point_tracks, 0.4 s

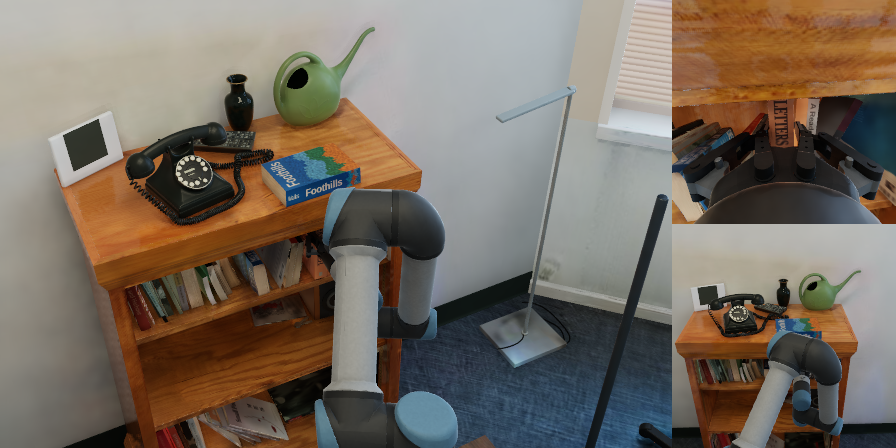R -41 13 2115, -39 -57 72, 92 -19 35, 37. Camera 1450, 0 -79 -61
0: (338.3, 257.9, 2.029)
1: (309.2, 231.5, 2.105)
2: (330.1, 227.1, 2.125)

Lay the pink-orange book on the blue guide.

0: (341.9, 263.1, 2.014)
1: (319.3, 234.6, 2.096)
2: (326.7, 233.0, 2.103)
